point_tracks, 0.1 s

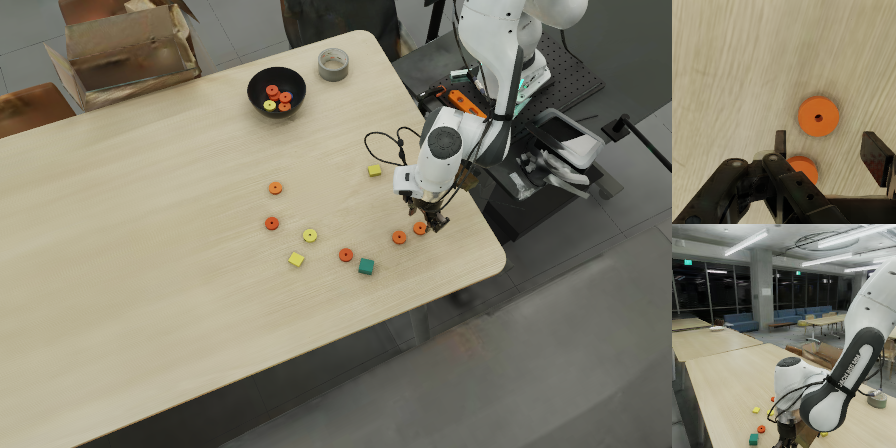R 216 -8 1405, 0 45 89, 63 70 -35, 54. Camera 1303, 0 -45 -89
0: (427.7, 197.8, 1.298)
1: (410.7, 210.8, 1.418)
2: (430.6, 231.0, 1.392)

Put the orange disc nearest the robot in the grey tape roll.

0: (425.8, 204.2, 1.322)
1: (409.4, 216.7, 1.442)
2: (428.7, 236.6, 1.416)
